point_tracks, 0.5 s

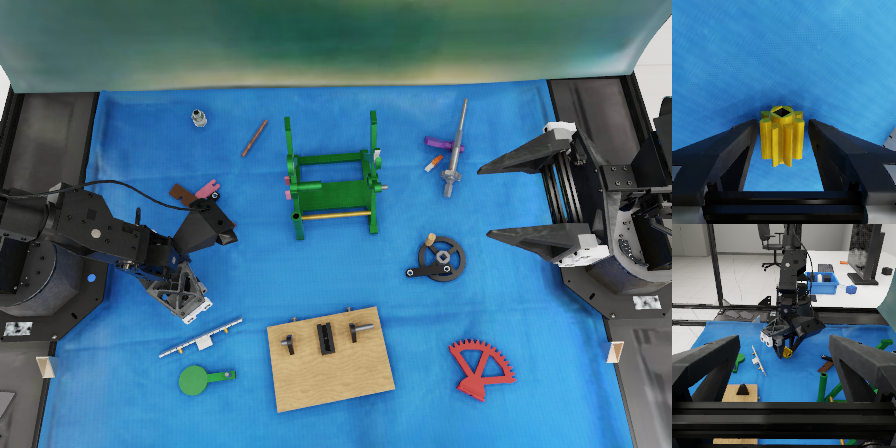R 174 -26 499, -100 4 -7, -6 -94 33, 67. L -251 103 770, 1 36 93, 66 70 -28, 37. Camera 771, 0 -36 -93
0: (606.6, 195.5, 0.507)
1: (506.2, 238.3, 0.485)
2: (491.7, 163.1, 0.514)
10: (156.5, 266.5, 0.658)
11: (193.2, 299.6, 0.762)
12: (173.4, 273.8, 0.778)

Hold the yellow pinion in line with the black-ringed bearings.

0: (606.6, 195.4, 0.507)
1: (506.2, 238.2, 0.485)
2: (491.8, 163.0, 0.514)
10: (153.1, 262.8, 0.644)
11: (186.7, 292.1, 0.751)
12: (174.4, 275.9, 0.761)
